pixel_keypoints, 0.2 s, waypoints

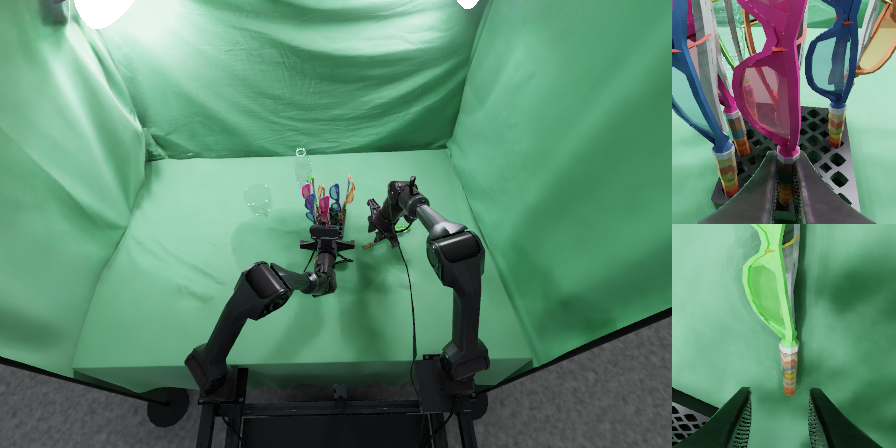R 121 33 1117, -23 53 82, 41 81 -41, 28. L -25 15 1149, 1 -65 76, 100 0 -1, 9. Camera 1026, -2 -53 -85

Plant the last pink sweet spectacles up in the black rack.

R553484500535505502544528498 L491549501495509503488509503
